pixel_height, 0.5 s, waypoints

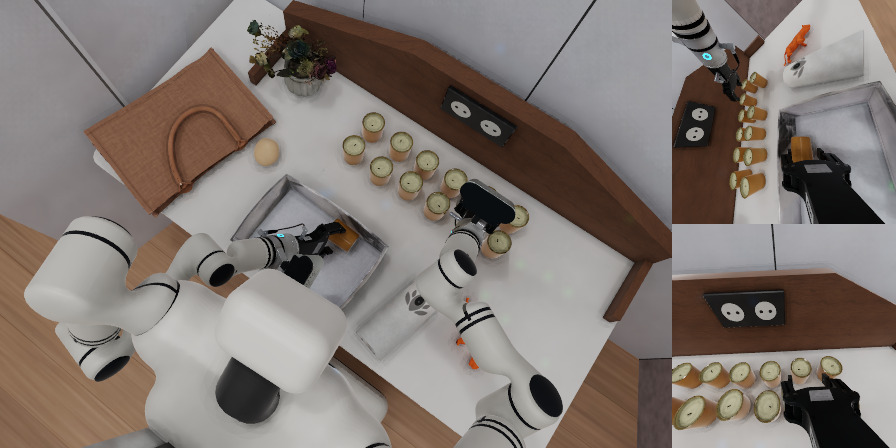R 294 1011 320, 40 74 55, 81 0 -59, 60. L -15 1057 264, 61 73 31, -46 65 -60, 56. Camera 1118, -1 96 27, 100 1 0

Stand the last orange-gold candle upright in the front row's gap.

R481208107500500500501 L341239040500502501499
